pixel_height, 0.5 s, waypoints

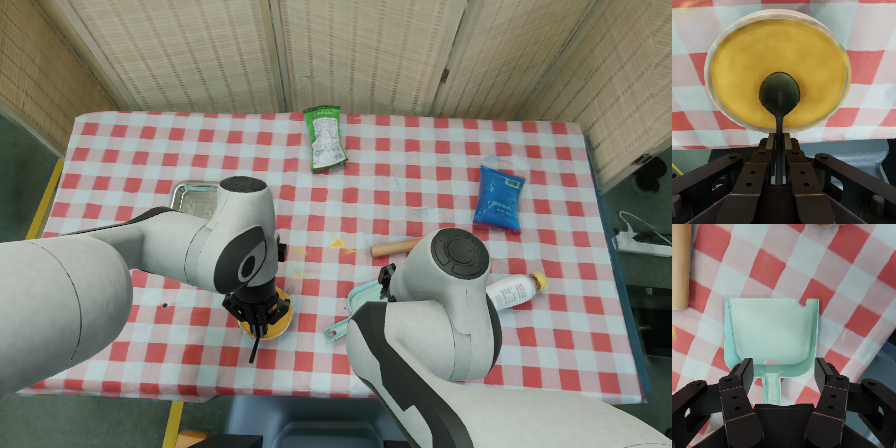R 115 753 125, -9 99 -4, 41 1 -91, 55. L -149 790 97, -4 85 -53, 100 -1 -9, 6. Camera 878, 0 93 37, 100 -1 0

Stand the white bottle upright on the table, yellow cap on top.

R461296120493504517515 L259327088498501502494
